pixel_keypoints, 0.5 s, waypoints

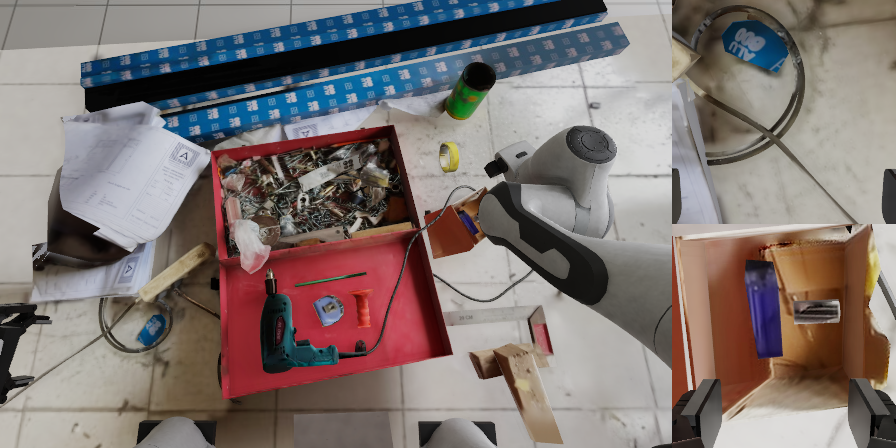R 371 -27 822, 2 27 96, 91 -41 9, 54. L -504 211 598, 0 27 96, -11 96 -27, 83. Camera 927, 0 -27 -96

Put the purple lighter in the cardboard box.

R724442321665492343709460353 L137696500190738499212638501
